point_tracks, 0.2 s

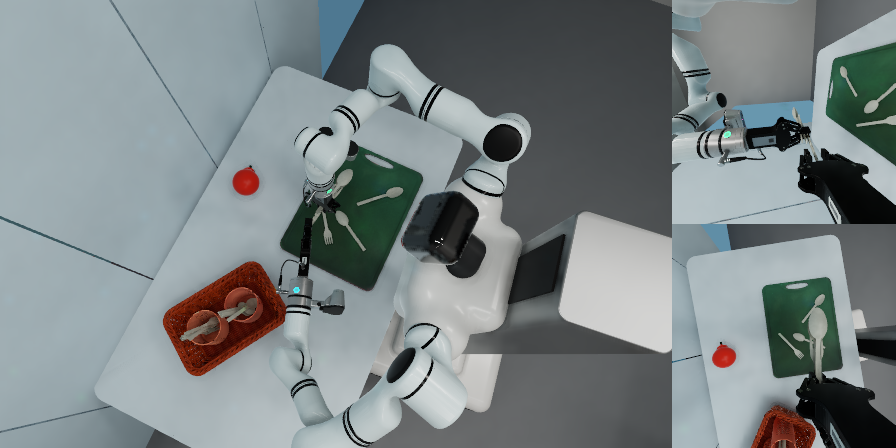R -32 -43 1109, 0 29 96, 82 54 -16, 9. L -69 5 1094, 7 -92 38, -7 38 92, 28. Camera 1312, 0 -29 -96
0: (322.0, 190.1, 0.994)
1: (318.7, 204.1, 1.111)
2: (327.9, 210.1, 1.107)
10: (303.5, 272.1, 1.048)
11: (308.4, 229.5, 1.116)
12: (308.5, 222.4, 1.072)

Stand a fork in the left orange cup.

0: (321.9, 190.1, 0.994)
1: (320.1, 205.0, 1.111)
2: (326.5, 209.2, 1.108)
10: (304.7, 270.7, 1.051)
11: (309.6, 228.1, 1.117)
12: (309.9, 221.5, 1.076)
